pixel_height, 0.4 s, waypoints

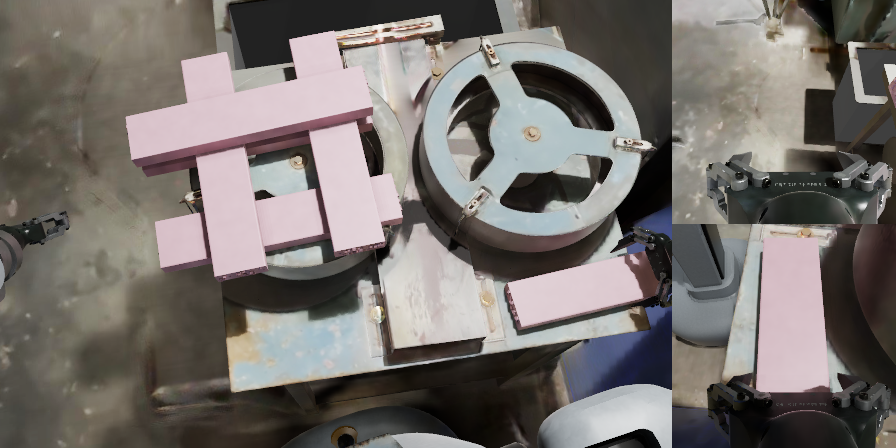R 516 1226 303, -40 91 -12, -22 3 97, 101. L -495 1085 371, -9 82 56, 98 -4 21, 101. Camera 1255, 0 95 32, 100 0 0

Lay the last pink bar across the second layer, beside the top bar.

R621280028500499500460 L036219170500500500501
